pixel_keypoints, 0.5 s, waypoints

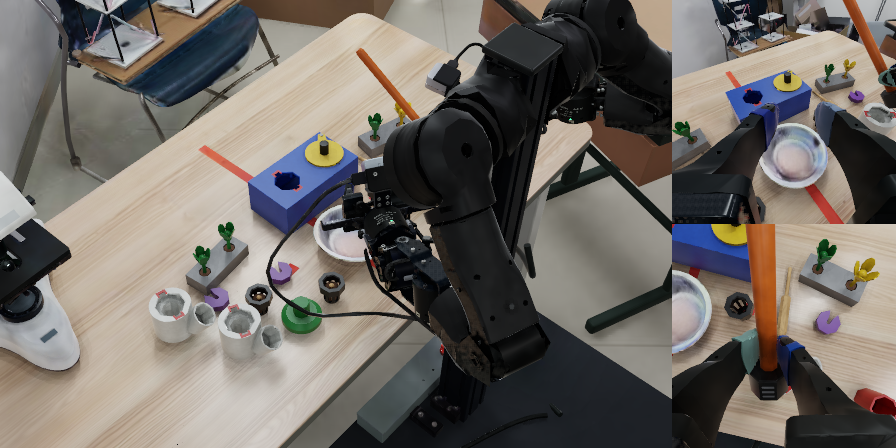R 159 -147 1444, -59 23 77, 49 -66 57, 14. L 39 -63 1282, -25 -58 77, 97 -19 16, 30. Camera 1126, 0 -67 -74

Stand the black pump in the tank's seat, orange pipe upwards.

R623395486548412452550399448 L550508500542433500512442500
